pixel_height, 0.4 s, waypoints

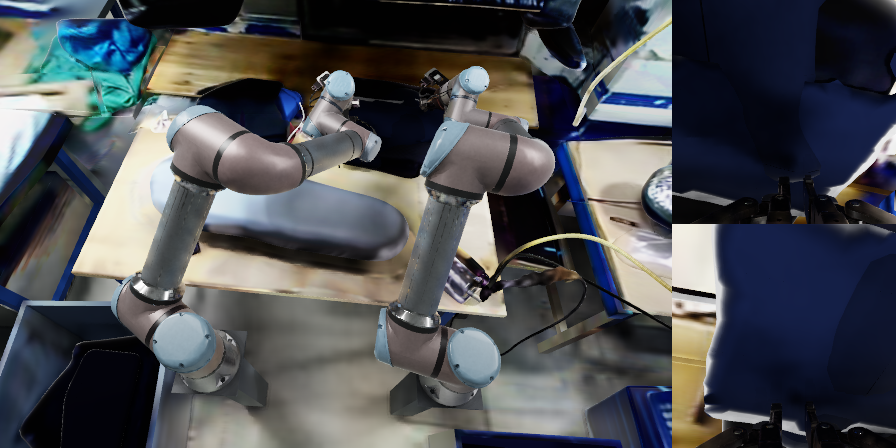R 344 944 1038, -16 82 55, -98 -7 -18, 21. L 30 938 1012, 2 81 58, -99 8 -8, 13. Camera 1041, 2 86 51, 100 -2 0

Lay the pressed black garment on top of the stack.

R431102128500500500567 L339105134500499500570
